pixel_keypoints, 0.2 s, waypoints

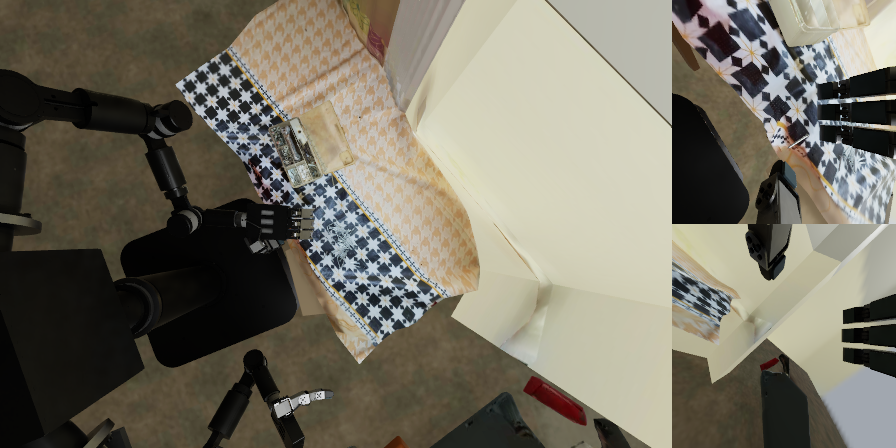R -5 512 983, 86 -32 40, -38 -92 7, 114, tips -112 -40 144, -161 -174 131, -136 -196 131, -109 -214 123. L -147 37 1175, 7 7 99, 83 -56 -2, 63, tips -111 58 136, -123 130 134, -98 149 134, -72 167 129. Camera 1200, 0 -4 -100

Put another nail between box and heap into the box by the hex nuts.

R458818500508817500489746500t500500500i501501500m501501500r500500500 L447514504465507502446525504t500500500i501499500m500500500r501499500
